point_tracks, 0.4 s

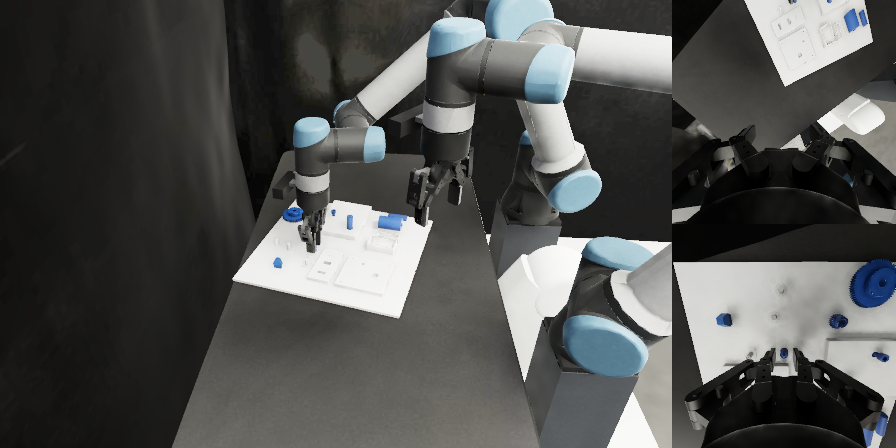R -53 42 1287, 0 84 54, 32 -51 80, 28. L 171 -23 902, 2 84 55, 70 -40 59, 85. Camera 771, 0 -84 -55
0: (312.7, 198.3, 1.221)
1: (310.1, 247.3, 1.267)
2: (317.3, 236.4, 1.306)
10: (444.8, 144.9, 0.836)
11: (456.1, 198.9, 0.933)
12: (418.9, 223.0, 0.871)

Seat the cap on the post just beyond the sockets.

0: (312.7, 198.2, 1.221)
1: (312.1, 244.0, 1.278)
2: (315.2, 239.4, 1.295)
10: (444.8, 145.0, 0.836)
11: (456.2, 198.9, 0.933)
12: (419.0, 223.1, 0.871)
